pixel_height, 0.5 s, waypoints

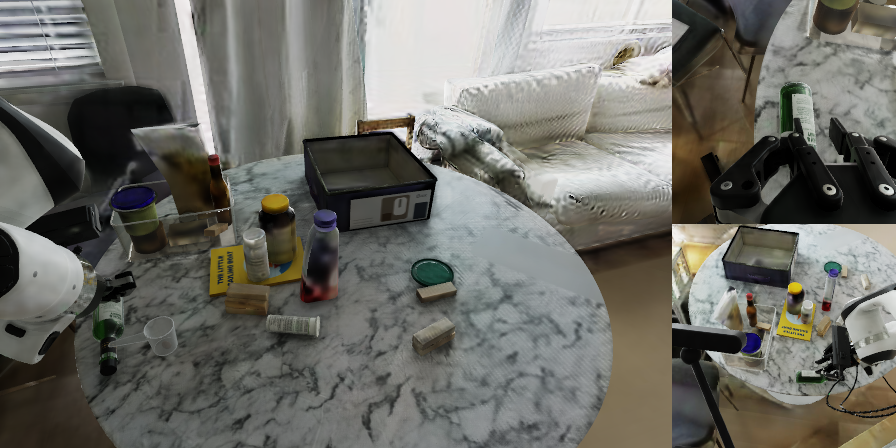R -377 481 471, -21 75 63, 91 -7 40, 34. Camera 566, 0 57 82, 100 -1 0

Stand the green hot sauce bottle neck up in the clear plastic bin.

R096304081498500502499
